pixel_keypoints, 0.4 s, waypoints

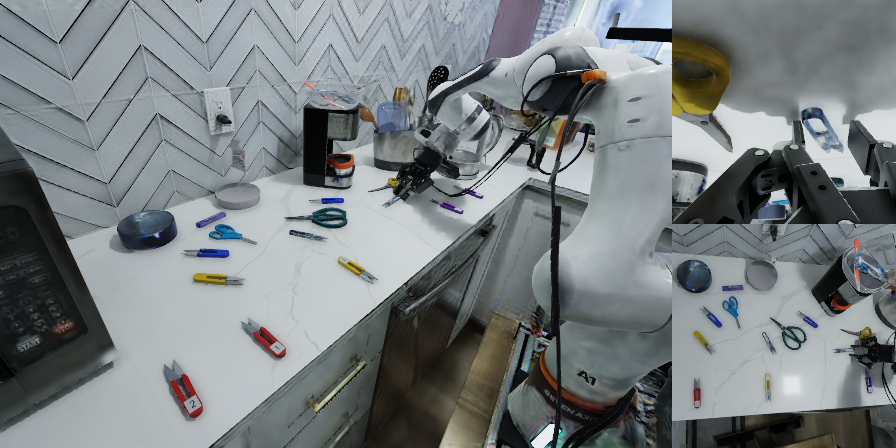R 204 -94 1030, -62 78 11, 46 47 -75, 38. Camera 478, 5 -84 -53

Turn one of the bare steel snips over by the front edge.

R587412504561454490565458518
